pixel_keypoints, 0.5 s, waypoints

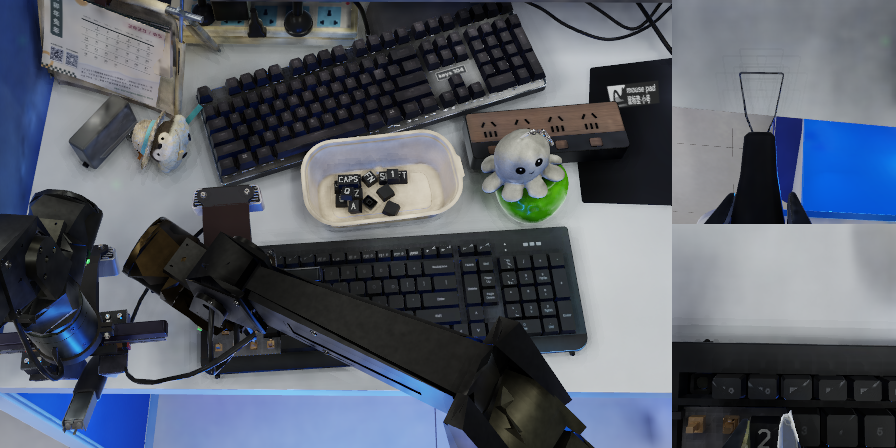R -102 57 903, 2 -7 100, 100 -8 -2, 14. L -243 150 818, 4 53 85, 100 -8 1, 24. Camera 878, -3 -43 -90

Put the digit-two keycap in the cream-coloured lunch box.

R394594490396572491422570491 L225644500272717500253719500
